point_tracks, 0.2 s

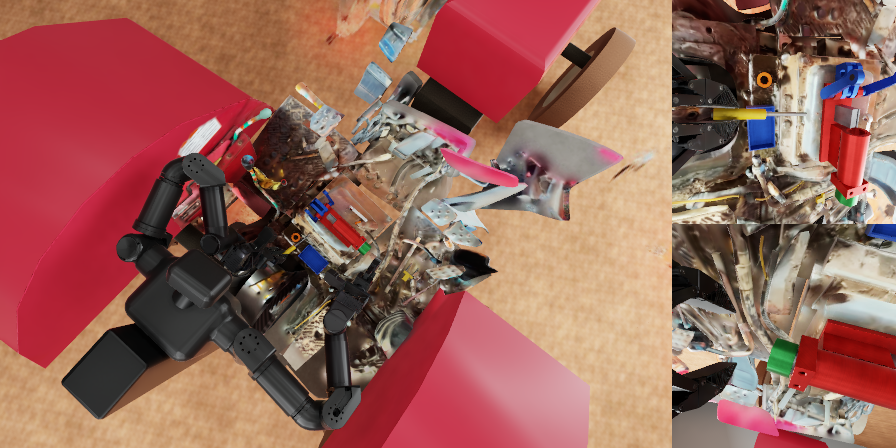R 158 166 1389, 49 -41 77, 27 -77 -58, 66. L -210 121 1394, 46 4 89, 63 69 -36, 16. Camera 1586, 0 -15 -99
0: (363.2, 282.6, 1.297)
1: (372.5, 273.6, 1.414)
2: (379.9, 258.4, 1.364)
10: (263.1, 255.8, 1.288)
11: (285.4, 257.8, 1.388)
12: (280.1, 251.3, 1.401)

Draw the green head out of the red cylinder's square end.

0: (355.5, 278.0, 1.285)
1: (364.3, 268.4, 1.403)
2: (373.9, 254.4, 1.350)
10: (263.1, 255.9, 1.288)
11: (284.2, 256.3, 1.391)
12: (281.3, 252.7, 1.398)
